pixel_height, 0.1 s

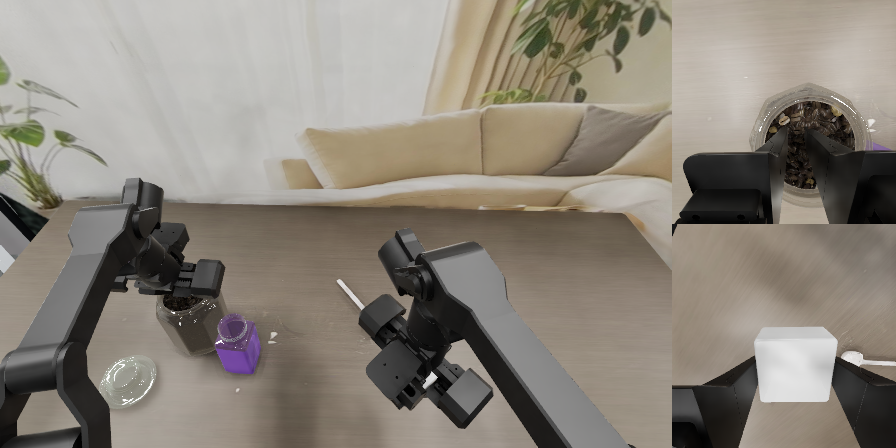R 120 526 223, 0 100 0, -64 0 77, 54. L -275 552 388, 1 96 29, 100 1 -7, 16. Camera 686, 1 70 72, 100 -2 0

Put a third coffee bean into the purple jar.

R412375160500500500459 L181291131498499500499
